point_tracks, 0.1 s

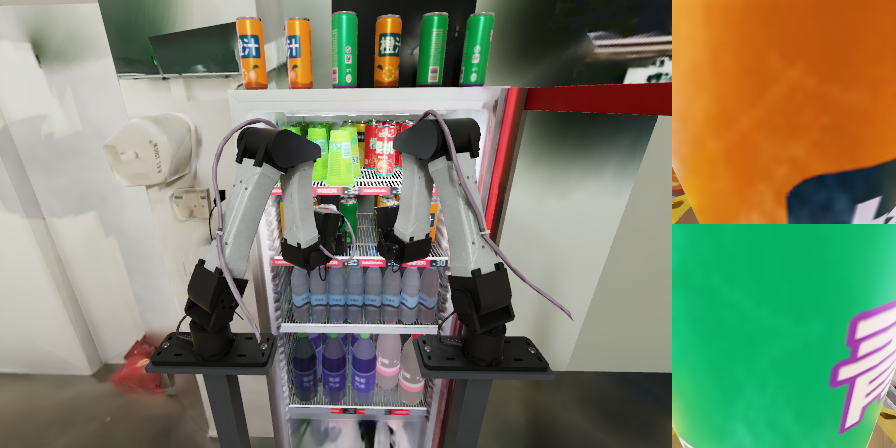R 207 34 888, 44 -12 89, 89 14 -43, 55. L -28 37 905, 2 -16 99, 100 1 -2, 60. Camera 428, -1 -92 -38
0: (396.6, 243.0, 0.781)
1: (395.1, 233.6, 0.904)
2: (420.9, 237.8, 0.872)
10: (324.0, 246.4, 0.787)
11: (340.1, 236.8, 0.904)
12: (313.0, 236.6, 0.906)

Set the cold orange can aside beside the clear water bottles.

0: (394.6, 245.3, 0.794)
1: (399.0, 236.3, 0.908)
2: (410.8, 238.1, 0.894)
10: (324.0, 246.1, 0.788)
11: (333.5, 236.6, 0.905)
12: (320.4, 236.5, 0.907)
